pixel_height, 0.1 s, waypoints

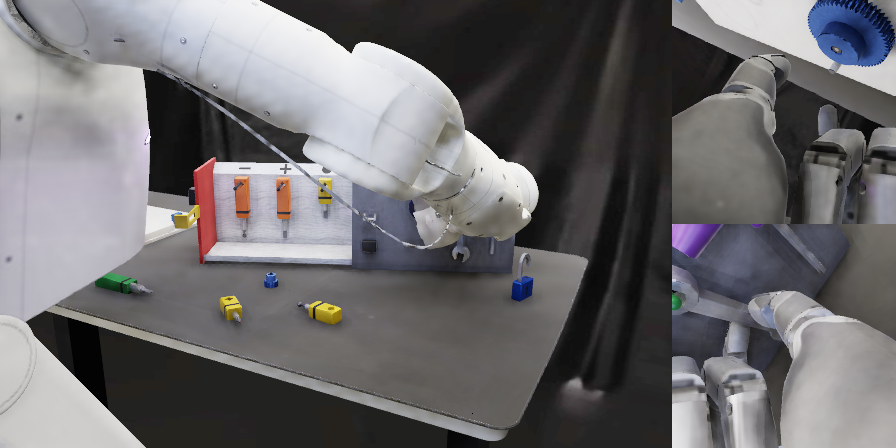R 204 316 992, 48 29 82, 87 -10 -48, 9, tips -39 -91 192, -37 -105 191, -23 -77 97, -3 -80 91, 15 -86 82. L -524 332 1385, 63 78 0, 0 0 100, 42, tips -46 74 199, -44 123 199, -20 77 100, 0 78 93, 19 82 85. Camera 397, 0 29 96, 100 0 0

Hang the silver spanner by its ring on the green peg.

R460231081500500499513t500500500m500500500l500500500 L103186064500499500502t501501500i501498500
